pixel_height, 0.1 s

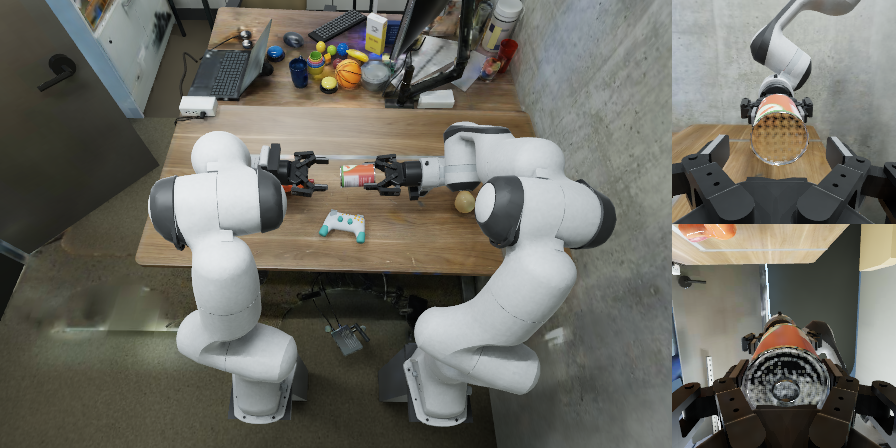R 97 894 625, -100 5 -3, 3 -2 -100, 63. L -24 885 625, 100 2 -2, -2 1 -100, 85. Camera 1156, 0 89 46, 100 -1 0

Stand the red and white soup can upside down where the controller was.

R367173271504504506460 L326173270501499497500
